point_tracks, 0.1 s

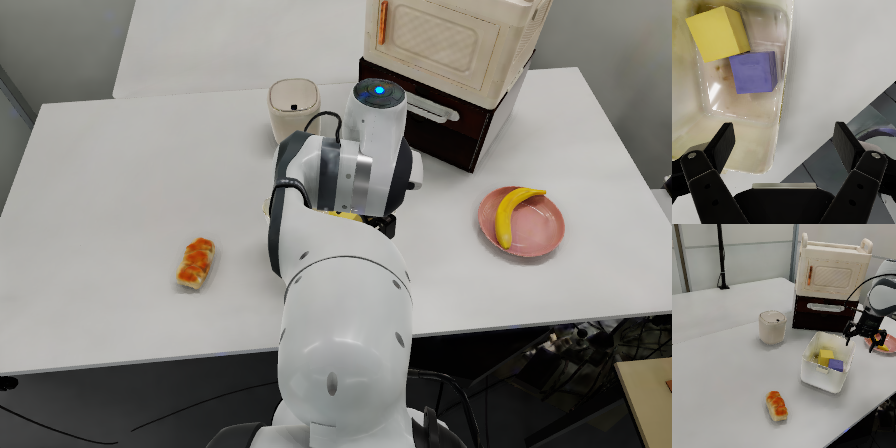R 41 6 915, -6 52 85, 67 65 -35, 89. Camera 944, -1 -56 -83
0: (363.6, 191.1, 0.813)
1: (338.0, 208.8, 0.934)
2: (376.9, 246.1, 0.896)

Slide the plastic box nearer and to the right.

0: (362.4, 195.5, 0.810)
1: (340.1, 211.0, 0.934)
2: (374.5, 251.6, 0.891)
